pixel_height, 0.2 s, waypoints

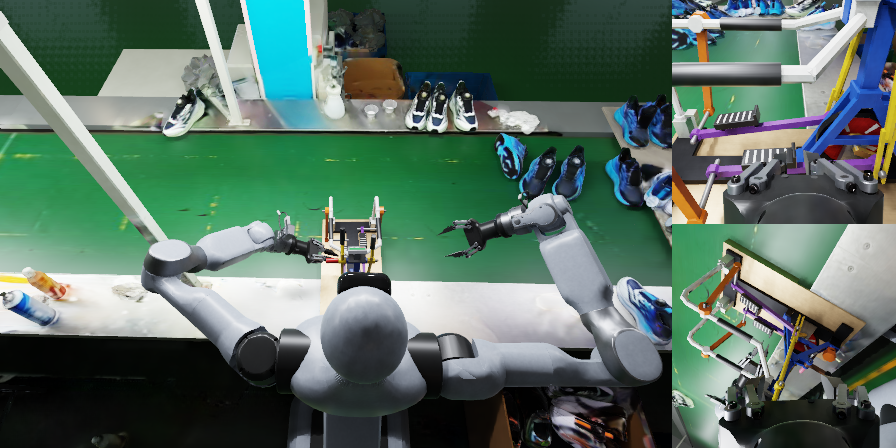R 310 980 553, -72 69 7, 31 40 -86, 65. L -11 1215 635, 87 50 -2, -1 -3 -100, 19. Camera 1330, -1 84 54, 100 1 0

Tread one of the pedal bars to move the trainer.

R443245350500500500499 L340259105499497501499
